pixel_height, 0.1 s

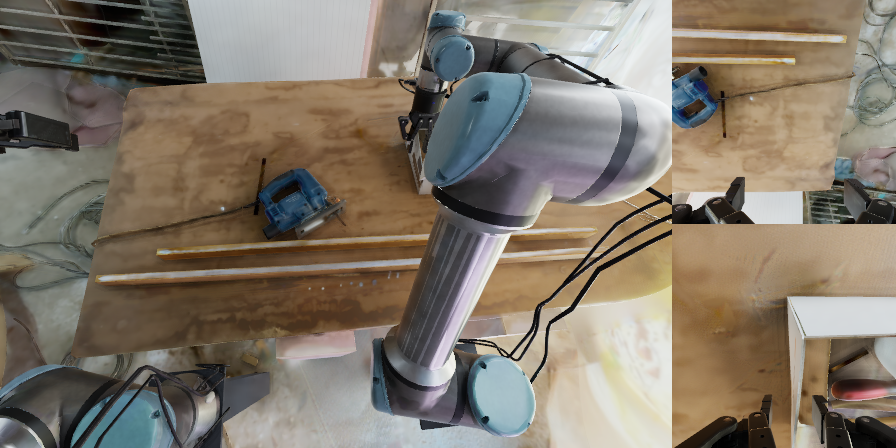R 262 692 552, 1 93 -38, 100 1 5, 39. L -388 345 265, -5 88 48, -100 -1 -8, 88. Camera 766, 4 91 41, 100 -4 0

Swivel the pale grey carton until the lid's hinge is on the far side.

R418148074500500500496
